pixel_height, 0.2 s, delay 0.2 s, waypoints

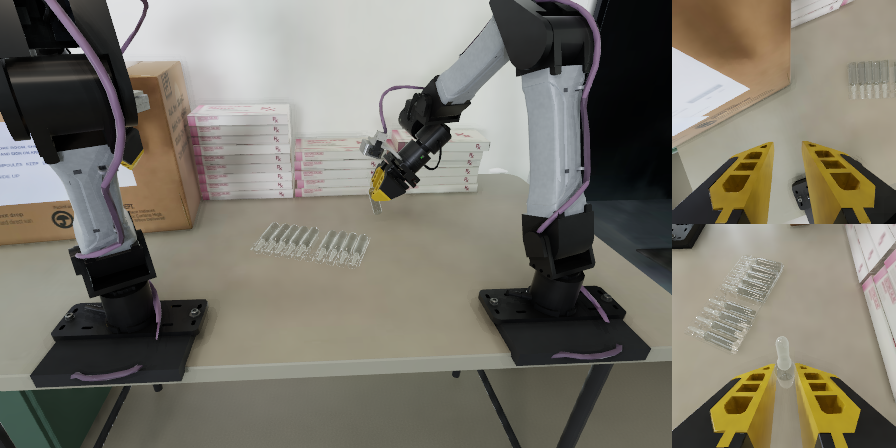R 85 342 776, -69 72 -11, -14 2 99, 17. L -356 219 627, 12 90 42, 96 0 -27, 28. Camera 411, 0 47 88, 100 0 0

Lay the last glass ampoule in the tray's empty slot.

R374190091509467474485 L122162192500501501501
